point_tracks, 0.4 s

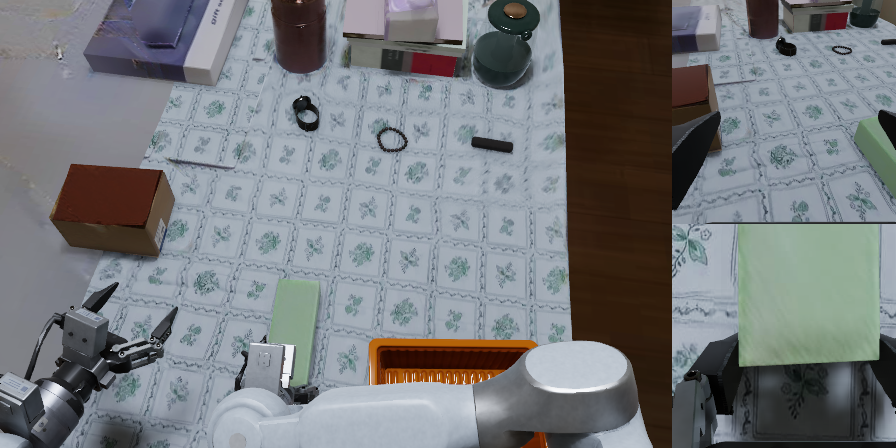R -81 257 999, 5 9 99, 99 9 -6, 70. L -267 101 891, 39 -62 69, 92 32 -23, 98. Camera 1015, 0 -51 -86
0: (273.2, 400.9, 0.879)
1: (256.4, 383.6, 1.001)
2: (313.1, 389.6, 0.996)
10: (91.1, 361.1, 0.809)
11: (183.0, 310.9, 0.878)
12: (111.4, 281.5, 0.905)

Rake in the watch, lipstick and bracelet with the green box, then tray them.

0: (281.1, 393.2, 0.847)
1: (260.9, 365.1, 0.968)
2: (319.3, 367.9, 0.966)
